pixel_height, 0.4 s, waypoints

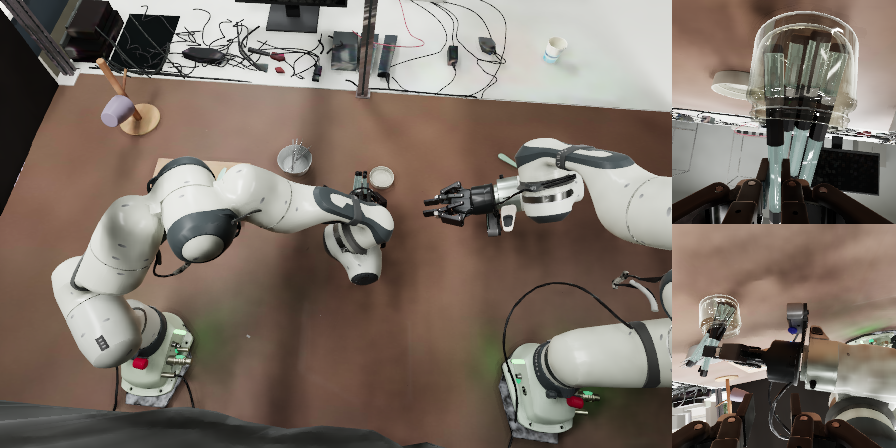R 258 938 492, -89 45 6, -15 -18 -97, 33. L 98 1058 624, 6 33 94, -99 11 2, 12. Camera 1168, 1 90 43, 100 -1 0

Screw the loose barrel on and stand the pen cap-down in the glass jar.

R429208230500500500499 L365188111500500501514
